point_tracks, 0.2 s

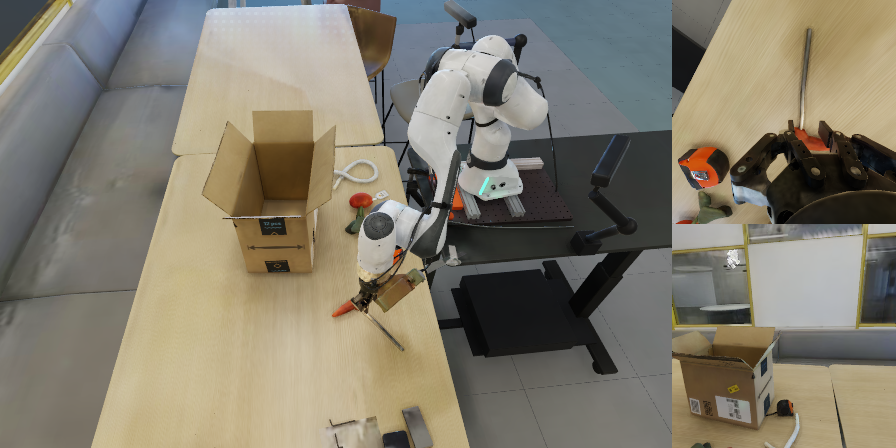R 98 227 1190, 2 66 75, -75 51 -43, 41. Camera 1104, 0 -67 -74
0: (372.6, 280.7, 1.100)
1: (378.4, 298.3, 1.203)
2: (362.9, 311.1, 1.177)

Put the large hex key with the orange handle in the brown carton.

0: (370.7, 291.4, 1.131)
1: (376.3, 308.1, 1.234)
2: (361.0, 320.7, 1.207)
